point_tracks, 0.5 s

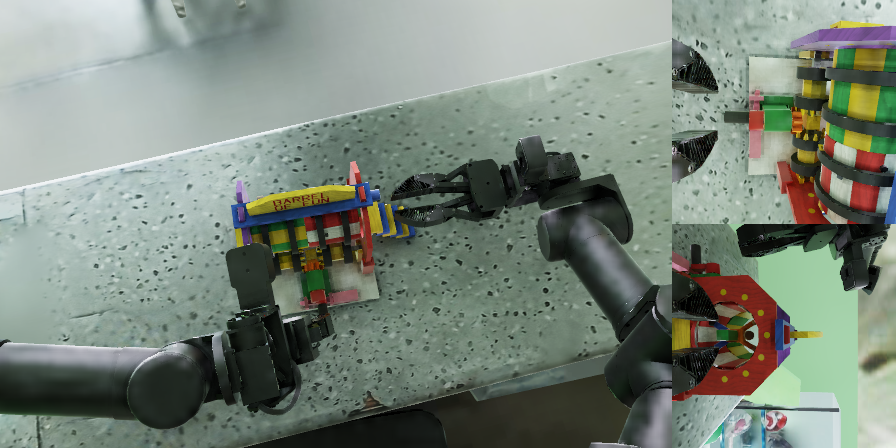R 99 -30 964, -98 17 -4, -17 -93 32, 23. L -41 150 914, 20 1 98, 95 -25 -19, 33. Camera 1018, 0 -31 -95
0: (476.3, 191.6, 0.968)
1: (403.2, 217.8, 0.957)
2: (397.4, 191.9, 0.971)
10: (284.4, 341.7, 0.796)
11: (324.8, 323.1, 0.909)
12: (290.6, 330.9, 0.919)

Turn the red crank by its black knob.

0: (477.5, 190.5, 0.967)
1: (404.2, 216.5, 0.956)
2: (398.4, 190.4, 0.970)
10: (284.3, 341.6, 0.796)
11: (325.0, 323.0, 0.909)
12: (290.4, 330.9, 0.919)
